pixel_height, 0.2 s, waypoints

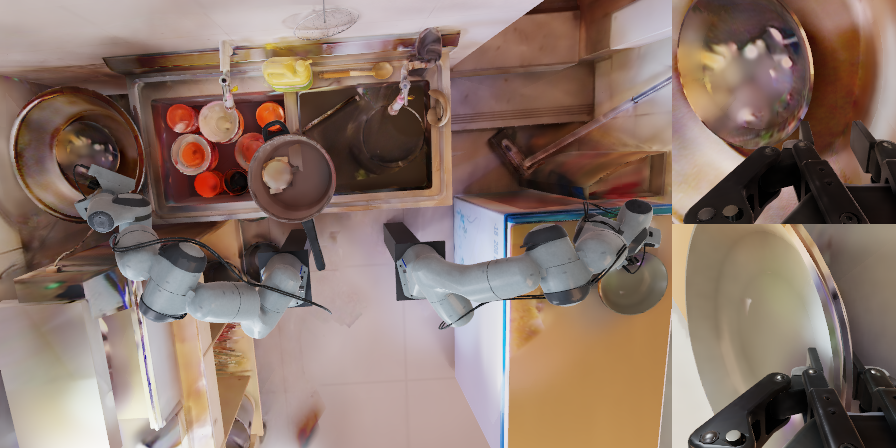R 1054 1433 -407, 34 64 -69, -30 77 56, 22. L -831 1454 -121, -38 89 26, 78 46 -43, 34. Camera 1525, 0 98 -18, 100 0 0

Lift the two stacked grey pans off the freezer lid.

R619260090499500499478 L112184071500500500501
